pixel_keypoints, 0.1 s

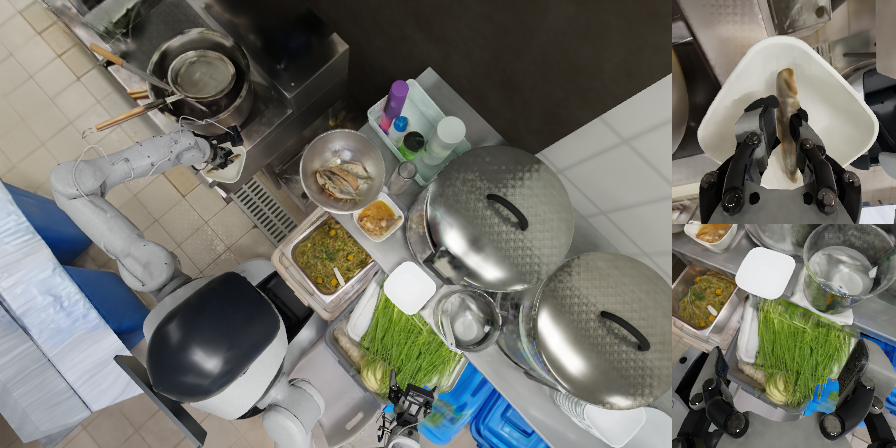R 222 434 1072, 29 -69 67, 93 36 -3, 120. L -395 -238 1386, 27 -1 96, 47 87 -12, 10. Camera 1348, 1 -14 -99

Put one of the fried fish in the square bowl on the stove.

L374396503396411503391398504
